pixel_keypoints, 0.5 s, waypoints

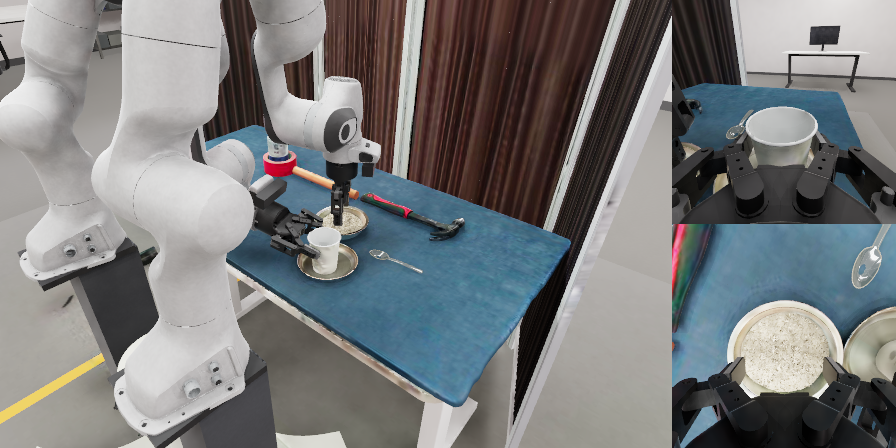R 13 -27 1105, 0 83 55, -18 54 -82, 85. L -30 44 972, 87 43 -24, -45 50 -74, 63. Camera 640, 0 -83 -55

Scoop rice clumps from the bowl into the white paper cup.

R506426505509475502501506508 L441495500481537516491522485
